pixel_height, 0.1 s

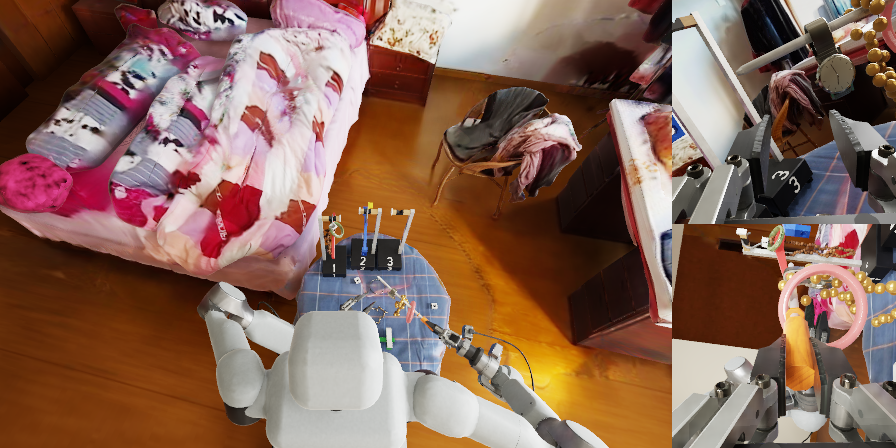R 299 1213 358, -81 -4 59, 4 99 12, 17. L 109 1250 466, 79 -10 60, 58 42 -70, 38. Camera 1442, -1 84 54, 100 1 0

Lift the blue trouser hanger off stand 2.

R428324229500500500483 L364295195491490499499
